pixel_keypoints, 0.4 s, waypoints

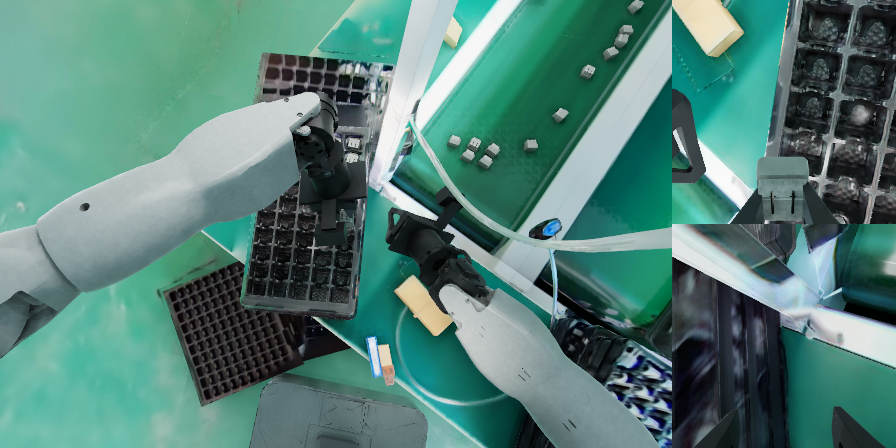R 125 -14 813, -25 -52 82, 85 29 44, 43. L 14 -18 730, 22 51 83, -98 10 20, 17. Camera 918, -1 -21 -98

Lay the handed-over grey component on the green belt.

R611614428548545399572552428 L488435519508522480524515478
